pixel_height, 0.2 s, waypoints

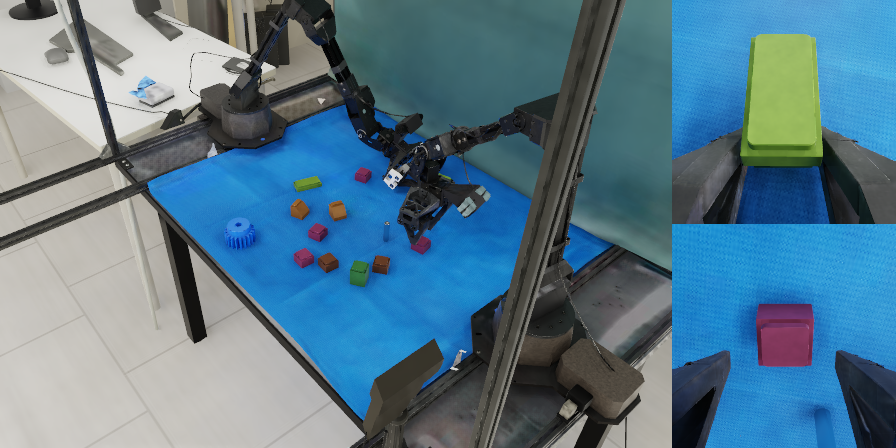R 182 849 986, 0 100 0, -62 0 -78, 56. L 229 873 1186, 73 42 -53, -59 0 -81, 31. Camera 891, 0 64 77, 100 0 0

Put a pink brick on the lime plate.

R421237032500501500502 L433186020500500499485
